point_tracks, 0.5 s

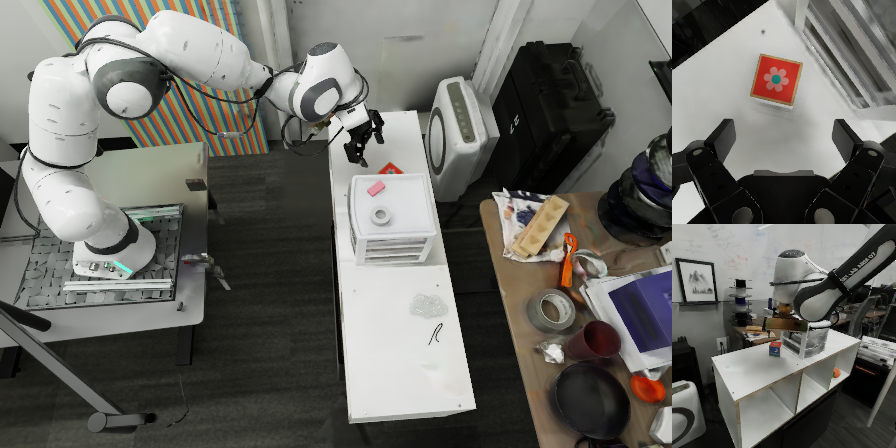R 105 -191 1201, 39 58 71, -52 78 -36, 84. Camera 1403, -1 -45 -89
0: (358.5, 123.2, 1.116)
1: (382.6, 142.2, 1.220)
2: (364.4, 169.2, 1.182)

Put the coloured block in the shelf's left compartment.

0: (378.3, 135.4, 1.158)
1: (402.7, 159.5, 1.248)
2: (378.7, 181.2, 1.215)
